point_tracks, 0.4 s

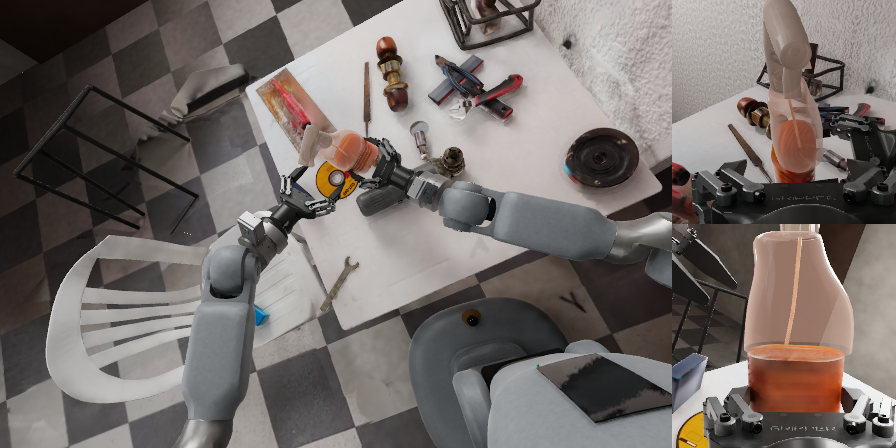R 43 -168 885, -72 -47 51, 42 -88 -22, 79. L -20 -114 816, 58 -70 42, 81 47 -34, 95. Camera 947, -23 -21 -95
0: (393.7, 174.1, 0.824)
1: (344.9, 172.7, 0.896)
2: (362.9, 134.6, 0.874)
10: (292.6, 209.6, 0.766)
11: (348.1, 184.1, 0.797)
12: (306.4, 162.0, 0.836)

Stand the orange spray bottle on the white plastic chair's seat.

0: (392.2, 173.4, 0.819)
1: (346.7, 163.9, 0.885)
2: (357.4, 141.4, 0.872)
10: (292.7, 209.6, 0.765)
11: (348.1, 184.0, 0.797)
12: (306.4, 162.1, 0.836)
